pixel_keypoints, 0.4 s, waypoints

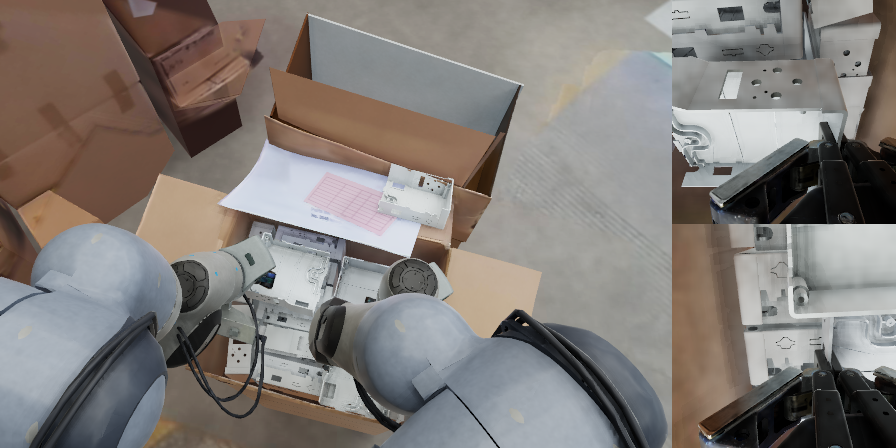R 117 194 1000, 3 34 94, -97 -23 11, 3. L -169 94 989, 10 3 99, -96 -24 11, 3. Camera 1148, 0 -42 -91

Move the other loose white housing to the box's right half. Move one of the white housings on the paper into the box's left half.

R564627492569647491548638493 L406581538419571533427573534
